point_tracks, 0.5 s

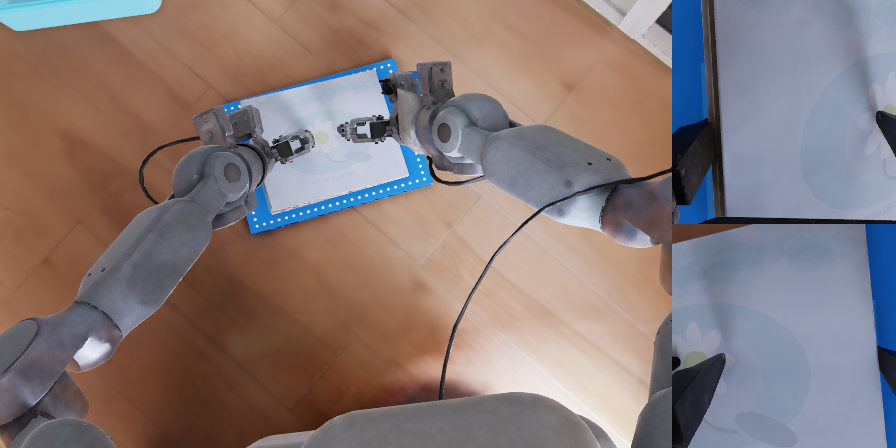R 46 -157 1453, -45 -10 89, 89 -17 43, 94. L -78 -122 1445, 28 -23 93, 88 -32 -35, 93. Camera 1438, 0 -18 -98
0: (403.0, 126.6, 1.346)
1: (332.8, 130.2, 1.429)
2: (395.4, 121.7, 1.477)
10: (259.8, 159.9, 1.334)
11: (317.9, 134.8, 1.426)
12: (256.9, 159.8, 1.465)

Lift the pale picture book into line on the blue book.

0: (399.8, 126.3, 1.345)
1: (329.6, 129.8, 1.426)
2: (390.5, 121.6, 1.475)
10: (259.2, 158.8, 1.334)
11: (316.8, 133.5, 1.426)
12: (256.8, 158.2, 1.465)
